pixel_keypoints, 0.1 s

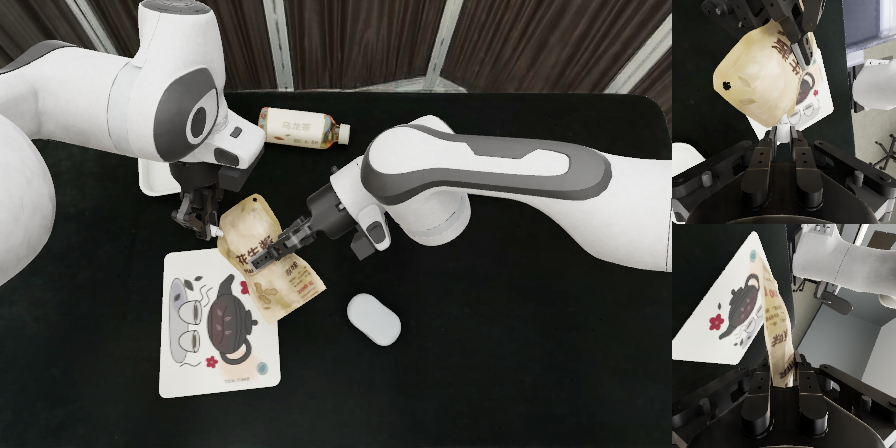R -111 52 722, -81 55 19, -11 17 -98, 20. L -199 0 717, -11 69 72, -26 68 -69, 15. Camera 857, 0 -37 -93

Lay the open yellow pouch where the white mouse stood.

R490486484431546484427552512 L370397529368504511374494499
